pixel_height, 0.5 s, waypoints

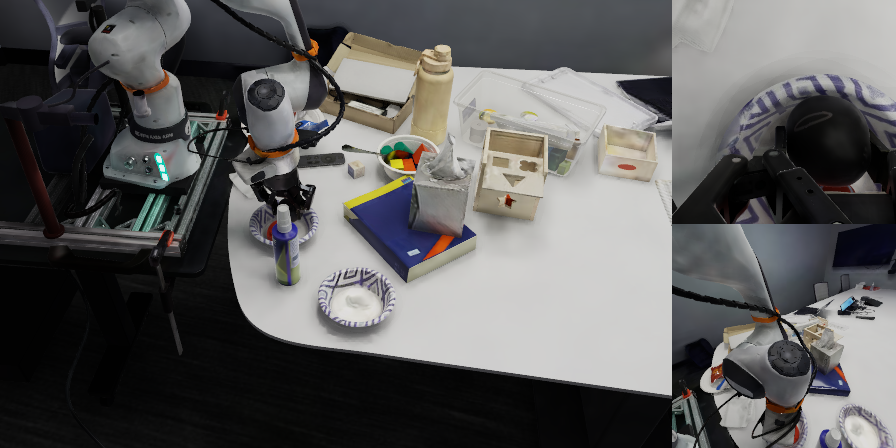R -108 927 1017, 5 98 17, 96 0 -26, 54. Camera 969, 0 69 73, 100 0 0

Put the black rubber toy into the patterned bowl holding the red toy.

R288212041500500500465
